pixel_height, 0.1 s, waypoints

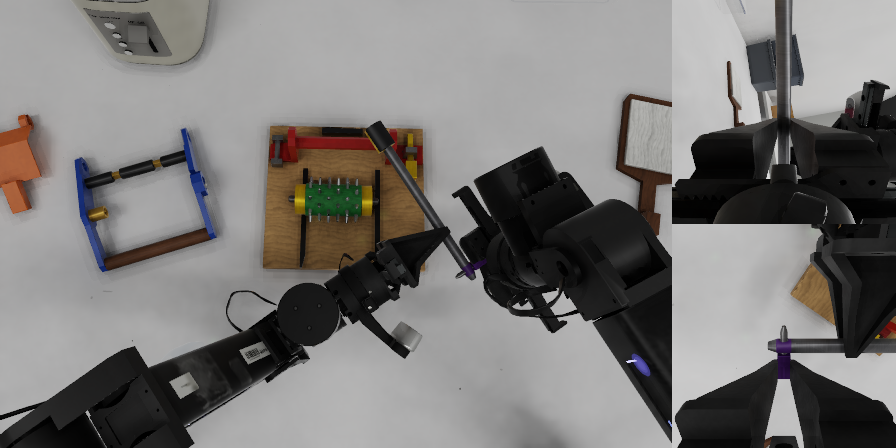R 172 614 106, -7 99 14, -55 -16 82, 10. L 123 615 140, 84 -6 55, 4 -98 -17, 12. Camera 759, 0 97 24, 100 0 0

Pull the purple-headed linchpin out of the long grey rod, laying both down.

R487259145500500499490 L438233143499499500488
